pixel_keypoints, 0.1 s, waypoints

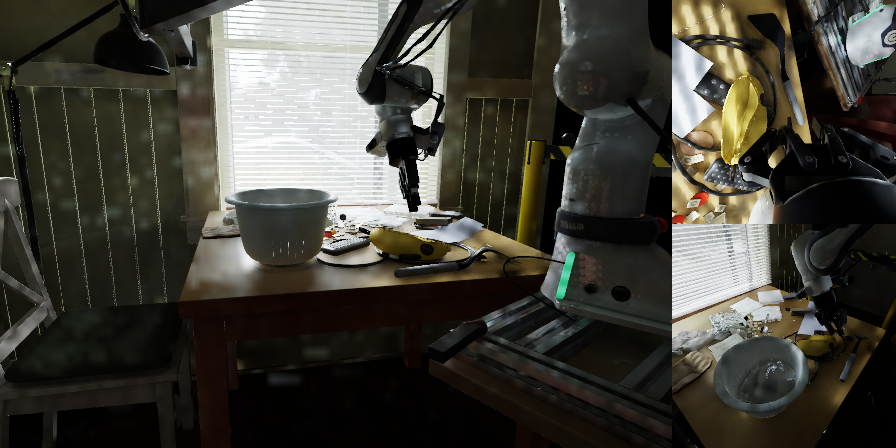R 185 -45 1008, 17 94 -29, -5 -29 -96, 42. Camera 322, 1 -98 -22

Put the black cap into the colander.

R576389582582457588580449601
